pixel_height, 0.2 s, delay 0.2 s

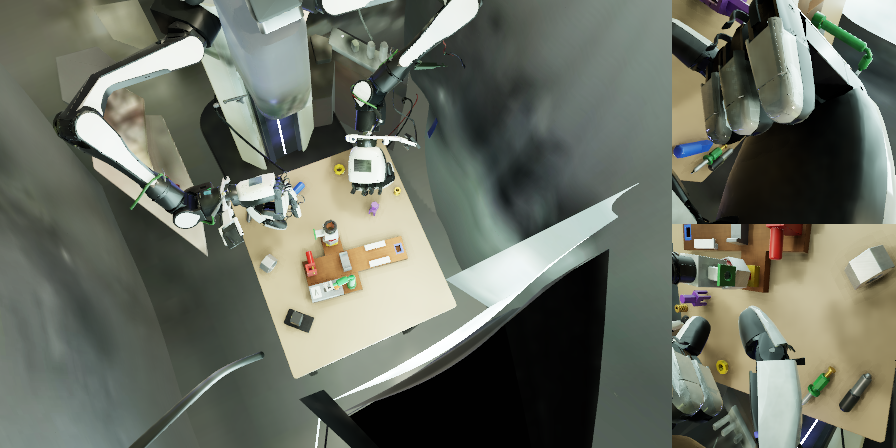R -105 1314 396, 51 86 8, -76 50 -42, 24, tips 43 99 65, 46 48 71, 22 75 5, 35 74 -9, 46 75 -28. L 98 1419 535, -25 97 7, -13 4 -99, 15, tips 39 -94 70, 39 -52 72, 22 -73 14, 36 -74 -2, 51 -73 -16. Camera 1452, 0 96 28, 100 0 0

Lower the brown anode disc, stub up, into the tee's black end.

R290218137500500500506t500499500i500500500 L371190106490478511490t500500500
